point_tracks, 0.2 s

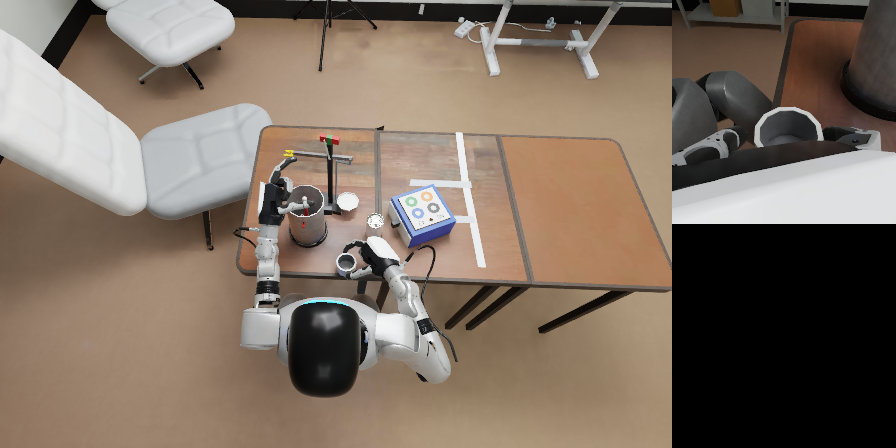R 37 116 1103, -86 31 41, -8 -87 49, 66, tips -20 94 174, -20 175 178, -20 111 95, -39 113 88, -57 125 83. L -90 -110 964, 88 -38 -28, -38 -92 5, 104, tips 4 71 174, 4 198 174, 13 112 98, 34 115 95, 53 125 92. Camera 1067, 0 -49 -87
0: (385.1, 251.7, 1.054)
1: (349.8, 276.5, 1.082)
2: (347.0, 249.9, 1.124)
3: (-0.020, 0.094, 0.174)
4: (-0.020, 0.175, 0.178)
5: (-0.020, 0.111, 0.095)
6: (-0.039, 0.113, 0.088)
7: (-0.057, 0.125, 0.083)
10: (263.5, 200.1, 0.998)
11: (292.8, 160.2, 0.967)
12: (310.6, 203.8, 0.961)
13: (0.004, 0.071, 0.174)
14: (0.004, 0.198, 0.174)
15: (0.013, 0.112, 0.098)
16: (0.034, 0.115, 0.095)
17: (0.053, 0.125, 0.092)

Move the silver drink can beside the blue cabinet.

0: (387.5, 246.5, 1.030)
1: (352.2, 273.5, 1.061)
2: (348.8, 243.2, 1.105)
4: (-0.020, 0.174, 0.178)
10: (263.5, 200.1, 0.998)
11: (292.7, 160.1, 0.967)
12: (310.5, 203.8, 0.961)
